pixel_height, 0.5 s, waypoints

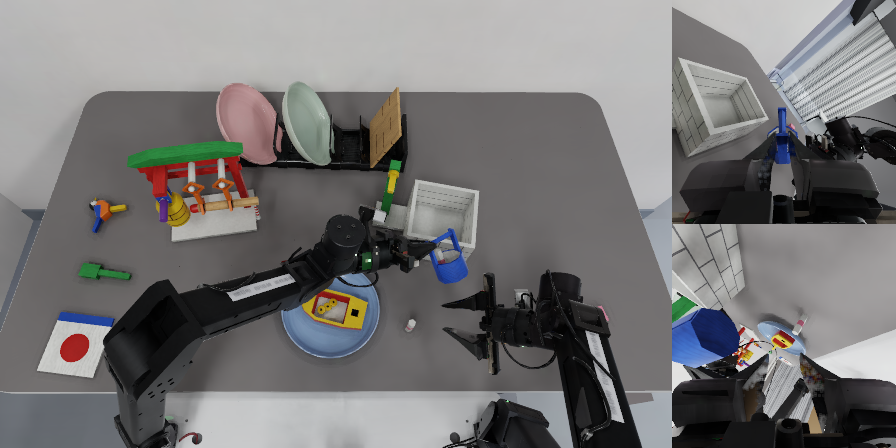R 209 764 196, -74 60 29, 8 51 -86, 41. L 169 704 311, 94 22 25, 33 -76 -56, 14. Camera 880, 1 89 45, 100 -1 0

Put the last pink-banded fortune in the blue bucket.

R437327070441532534501 L427246176500500500486
